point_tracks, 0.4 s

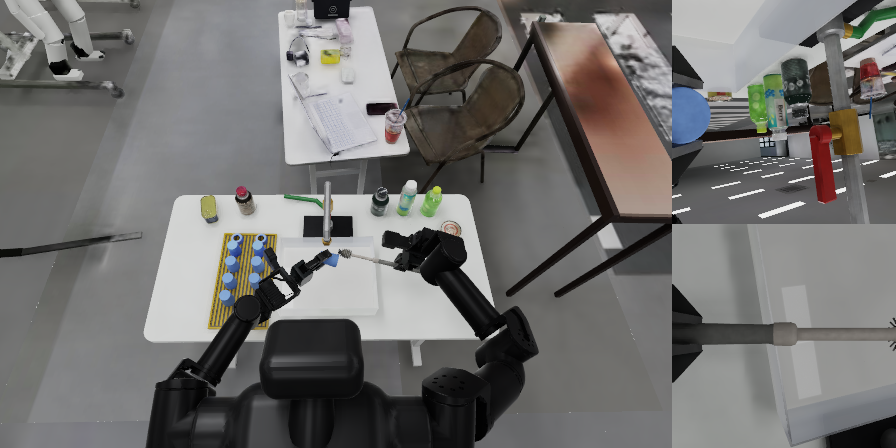R 210 136 1228, -32 41 85, 15 -87 48, 15. L -34 108 1201, 76 -49 42, 18 -46 -87, 39. Camera 1252, 1 -49 -87
0: (417.1, 252.1, 1.126)
1: (398.5, 269.5, 1.220)
2: (399.2, 259.9, 1.237)
10: (295.9, 277.4, 1.151)
11: (327.0, 253.6, 1.176)
12: (324.1, 260.6, 1.227)

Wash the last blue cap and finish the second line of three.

0: (421.8, 264.7, 1.113)
1: (402.8, 279.2, 1.210)
2: (403.4, 273.6, 1.220)
10: (295.5, 277.0, 1.151)
11: (326.2, 254.2, 1.183)
12: (324.1, 259.1, 1.220)
